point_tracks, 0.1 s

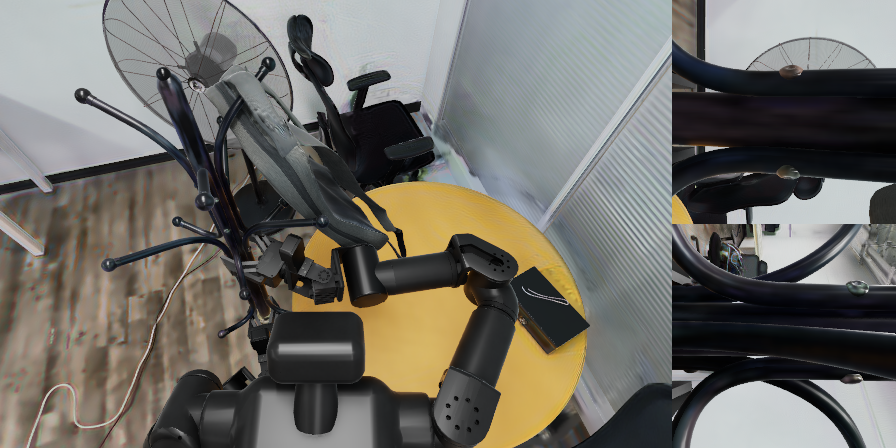R -218 49 873, -91 -37 19, 42 -76 49, 65. L -202 222 1134, -21 -78 59, 98 -20 9, 43. Camera 1334, -2 -55 -83
0: (283.8, 268.8, 0.850)
1: (223.3, 262.9, 0.851)
2: (244.7, 231.3, 0.894)
10: (268.1, 344.9, 1.062)
11: (274.4, 301.3, 1.136)
12: (252.0, 306.2, 1.131)

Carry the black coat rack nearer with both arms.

0: (290.3, 272.3, 0.856)
1: (230.7, 266.1, 0.860)
2: (251.6, 235.4, 0.902)
10: (269.4, 352.2, 1.064)
11: (277.5, 308.4, 1.141)
12: (251.7, 313.8, 1.133)
